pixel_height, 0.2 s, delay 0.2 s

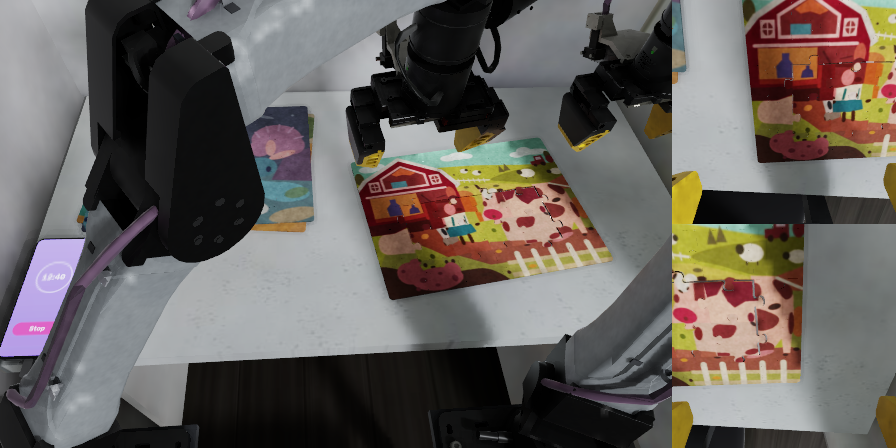R 344 392 402, 3 100 2, 98 -3 22, 94. L 100 378 358, 3 100 9, 98 -4 22, 94. Camera 539, 2 83 56, 100 -3 0

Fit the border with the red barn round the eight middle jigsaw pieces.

R616134147501501502501 L411157154497501504501
